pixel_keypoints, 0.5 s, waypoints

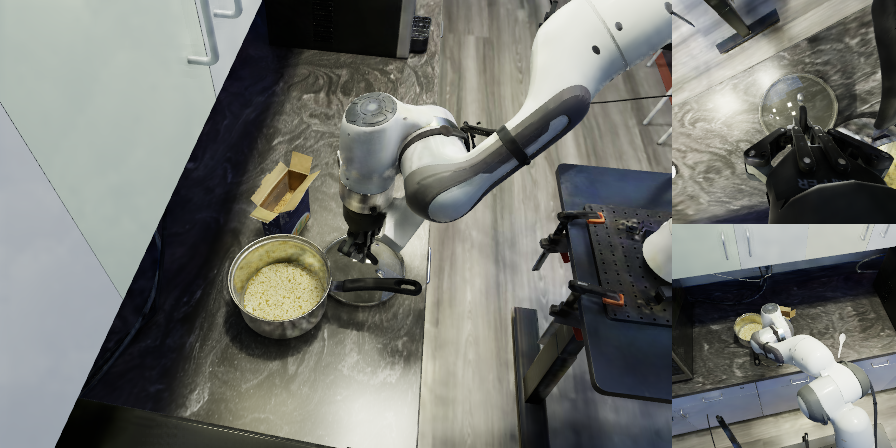R 50 55 978, 1 61 79, -56 66 -50, 15. Camera 859, 0 -62 -78

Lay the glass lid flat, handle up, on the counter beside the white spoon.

R529474492530532488524543496
